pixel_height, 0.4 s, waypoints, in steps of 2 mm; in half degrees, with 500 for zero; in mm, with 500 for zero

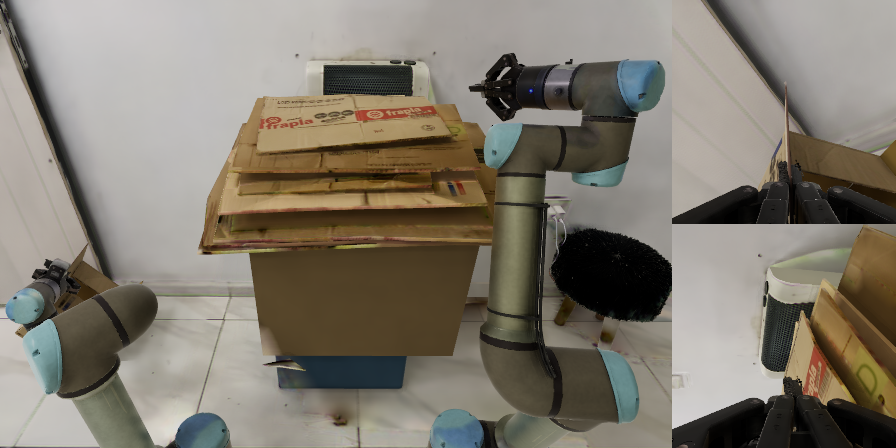R 296 266 895, -55 26 80, 14 97 -21, 1. L -826 876 996, -28 42 86, 84 54 1, 4. Camera 1213, 0 56 83, 100 -1 0

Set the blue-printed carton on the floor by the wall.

R477088473500500500499 L066277165500500500497
